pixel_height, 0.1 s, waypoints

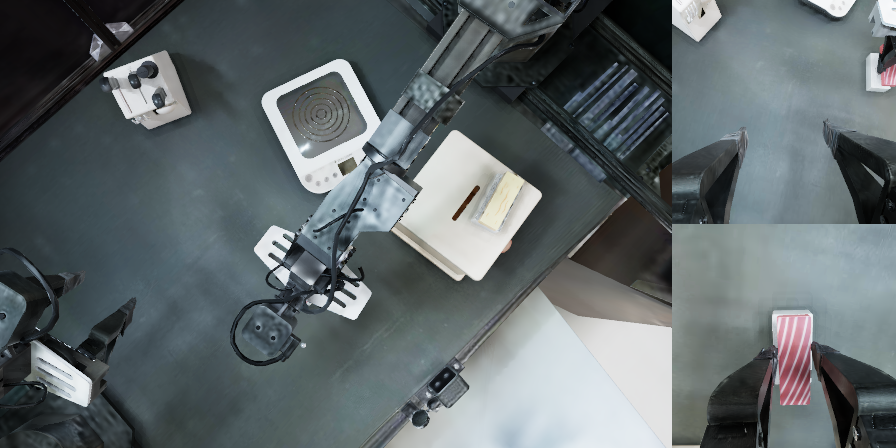R -40 664 2, -15 97 -21, -82 0 57, 24. L -263 518 -7, 32 75 58, 88 -1 -47, 61. Camera 717, 0 99 13, 100 0 0

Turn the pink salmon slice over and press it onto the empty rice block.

R311284039500503500476 L103292201500500499501
